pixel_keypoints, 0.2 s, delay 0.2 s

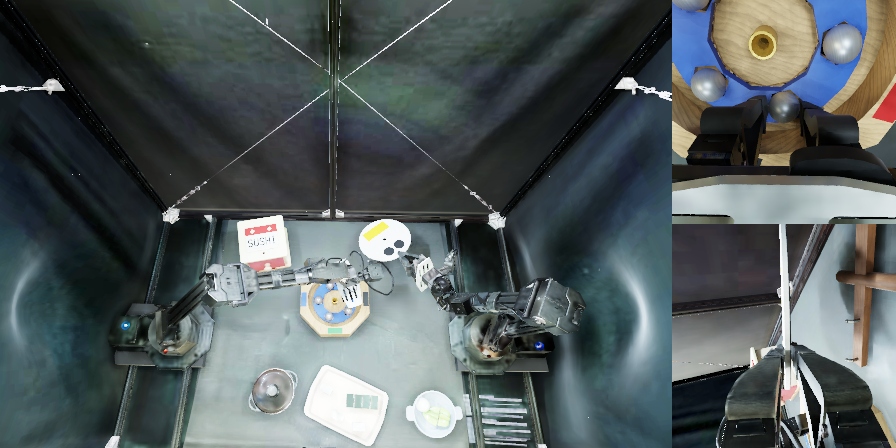R 203 96 1197, -53 -57 63, 20 63 75, 5. L 40 218 1237, 13 41 90, -30 -85 43, 25. Camera 1247, 1 -44 -90

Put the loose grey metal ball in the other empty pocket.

R590583500564543503564548497 L508585501509587504515612499
